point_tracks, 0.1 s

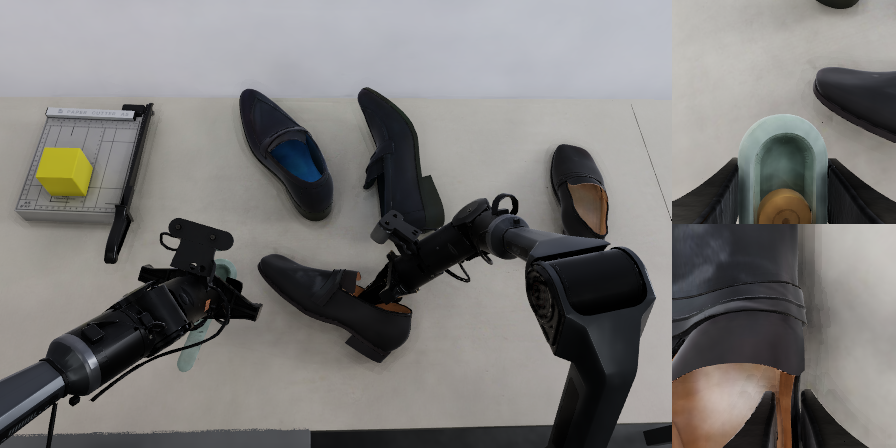R 51 118 867, -73 52 45, 36 -26 89, 13. L -170 84 767, 9 -6 99, 94 32 -6, 42. Camera 859, 4 -47 -88
0: (426.9, 260.3, 0.814)
1: (364.3, 300.3, 0.853)
2: (370.6, 292.6, 0.882)
10: (186.7, 299.3, 0.648)
11: (237.7, 289.7, 0.765)
12: (197.2, 275.3, 0.769)

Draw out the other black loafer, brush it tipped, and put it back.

0: (426.9, 260.3, 0.814)
1: (365.5, 298.8, 0.859)
2: (369.3, 294.1, 0.876)
10: (169.8, 307.5, 0.640)
11: (214.3, 288.7, 0.757)
12: (201.2, 284.5, 0.760)
